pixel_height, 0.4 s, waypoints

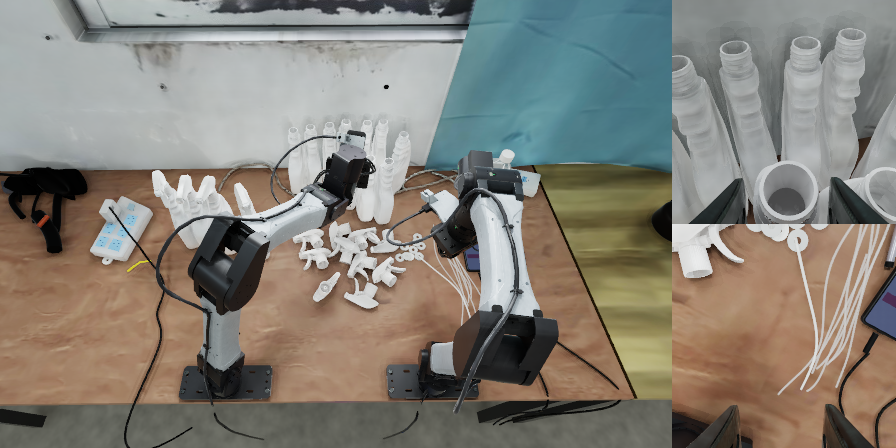R 249 685 388, 1 99 11, 87 -6 49, 40. L 46 682 645, 18 35 92, 98 -1 -19, 38. Camera 899, 1 84 55, 100 -1 0

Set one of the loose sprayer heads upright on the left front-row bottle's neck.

R450248215499499500501 L353157218501502500501
